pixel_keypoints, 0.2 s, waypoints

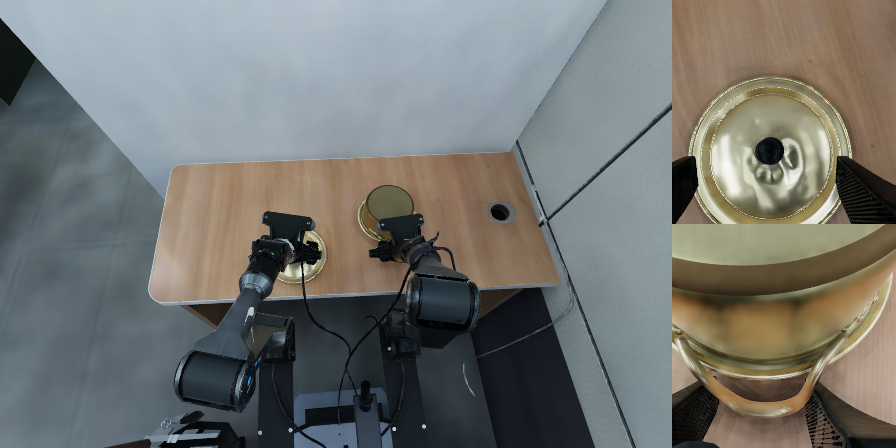R 159 63 993, -8 -1 100, 99 -13 8, 57. L -109 61 920, 8 1 100, 99 13 -8, 91. Camera 931, -1 -47 -88

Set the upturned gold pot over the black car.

R568541503550538504563535502 L446544503479546503434537502
